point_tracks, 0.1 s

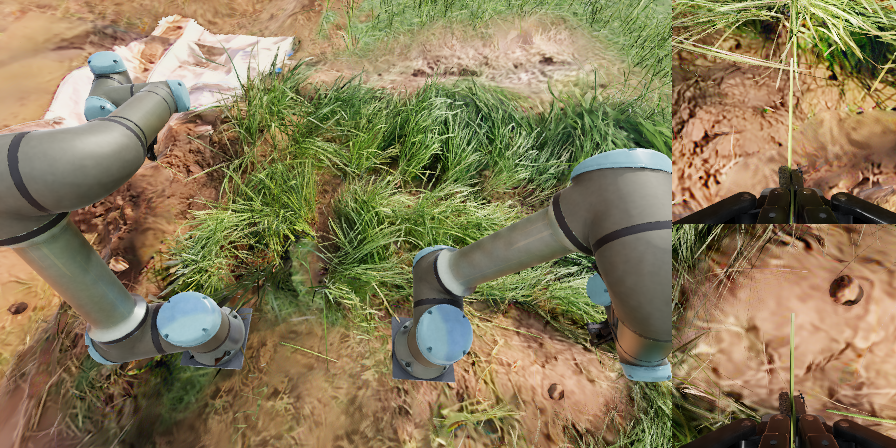R 734 334 948, -2 66 75, -99 -11 7, 5. L -586 -213 1060, -10 57 82, -26 78 -57, 3. Camera 1142, 1 -48 -88
0: (623.6, 323.5, 0.857)
1: (599.6, 342.4, 0.947)
2: (590.5, 341.2, 0.948)
10: (136.5, 126.2, 0.962)
11: (149.0, 159.2, 1.053)
12: (153.2, 154.3, 1.067)

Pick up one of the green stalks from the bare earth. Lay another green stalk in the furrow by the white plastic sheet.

0: (623.5, 323.5, 0.857)
1: (598.8, 342.3, 0.947)
2: (591.3, 341.3, 0.948)
10: (145.8, 149.4, 1.010)
11: (154.0, 180.2, 1.096)
12: (157.4, 176.2, 1.109)
